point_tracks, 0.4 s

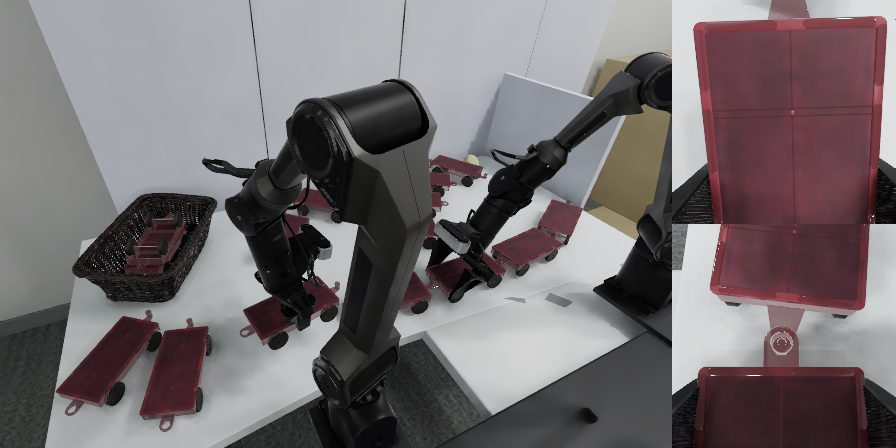R 221 117 754, -47 82 33, -40 -53 75, 74. L -76 146 634, 14 76 63, 56 46 -69, 75. Camera 569, 0 -81 -58
0: (478.0, 233.9, 0.715)
1: (457.8, 296.4, 0.719)
2: (429.6, 266.6, 0.789)
10: (275.1, 259.6, 0.558)
11: (305.8, 326.0, 0.602)
12: (279.8, 292.0, 0.667)

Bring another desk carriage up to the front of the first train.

0: (478.0, 233.9, 0.714)
1: (455.7, 294.2, 0.723)
2: (431.3, 268.4, 0.785)
10: (274.1, 278.3, 0.553)
11: (302.7, 340.7, 0.603)
12: (280.2, 309.1, 0.658)
